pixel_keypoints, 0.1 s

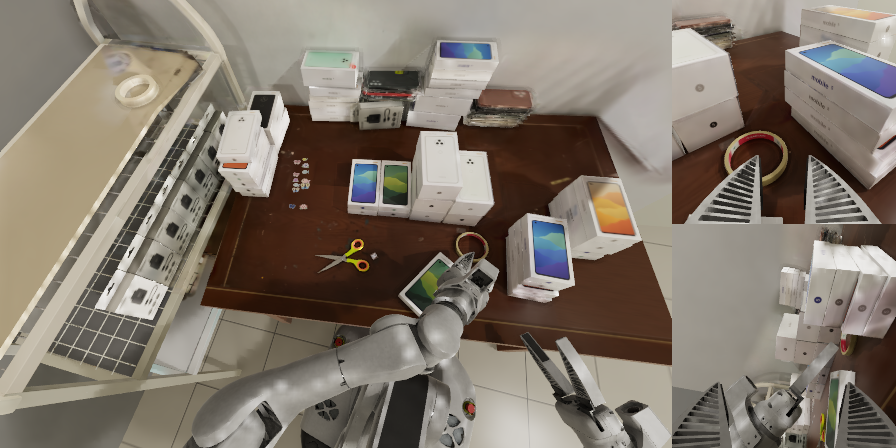R 414 234 553, -38 -86 34, 15 30 94, 119. L 364 101 700, 63 -29 72, 69 63 -35, 44. Base. Camera 756, -7 -44 -90

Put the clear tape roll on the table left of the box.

R746771500728679494688670504 L631587523656570519632543522 B500500500
